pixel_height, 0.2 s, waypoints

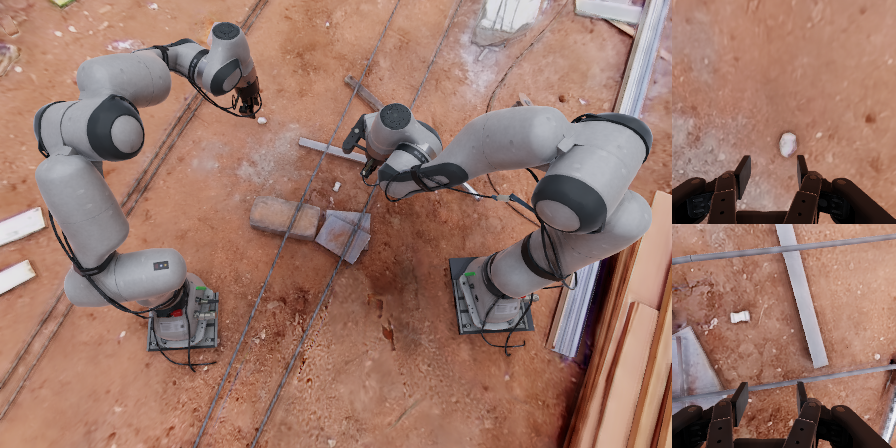R 115 1119 529, -7 99 12, 54 -6 84, 52. L -275 1161 760, 0 100 0, 20 0 98, 50. Camera 1263, 0 96 29, 100 0 0

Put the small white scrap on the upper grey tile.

R353172110497493498501 L258111078500499500501
